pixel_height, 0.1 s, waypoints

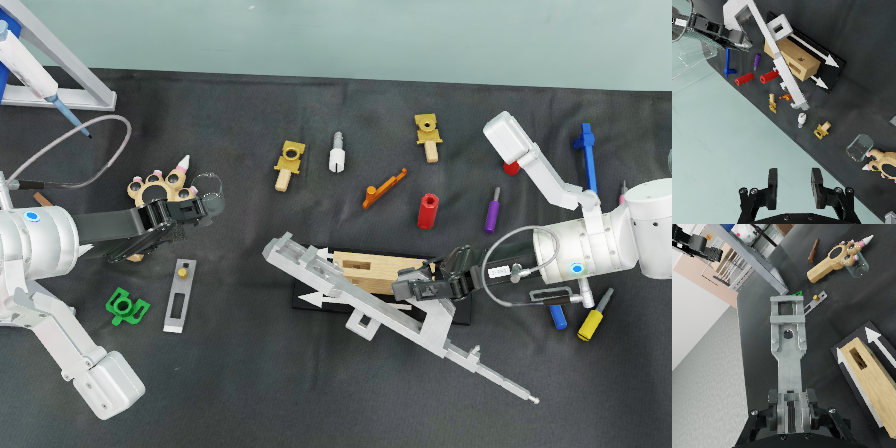R 78 807 335, -92 40 -4, 26 67 69, 27. L -144 704 350, 60 67 44, -71 70 -11, 32. Camera 955, 0 89 45, 100 0 0

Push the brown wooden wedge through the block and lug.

R405277151509496496486 L168218248500495507499
